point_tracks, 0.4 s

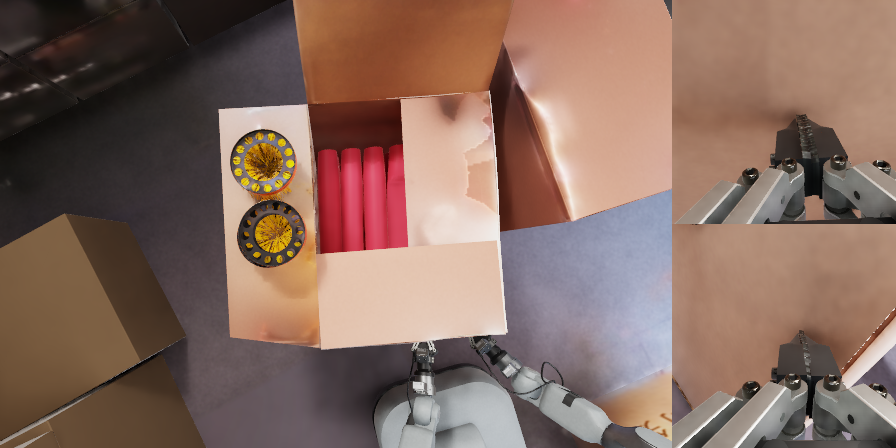R 457 343 1373, -60 -67 43, 63 -73 -26, 0. L 322 355 1357, 11 -89 45, 92 -8 -38, 0. Camera 1794, 0 -8 -100
0: (484.9, 343.2, 1.321)
1: (457.7, 318.7, 1.375)
2: (461.5, 315.1, 1.370)
10: (424.2, 355.5, 1.303)
11: (427.0, 321.2, 1.353)
12: (421.4, 321.1, 1.361)

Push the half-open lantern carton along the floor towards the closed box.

0: (483.2, 344.3, 1.321)
1: (455.9, 320.0, 1.375)
2: (459.7, 316.3, 1.370)
10: (423.3, 356.7, 1.313)
11: (426.4, 322.6, 1.362)
12: (420.9, 322.4, 1.370)
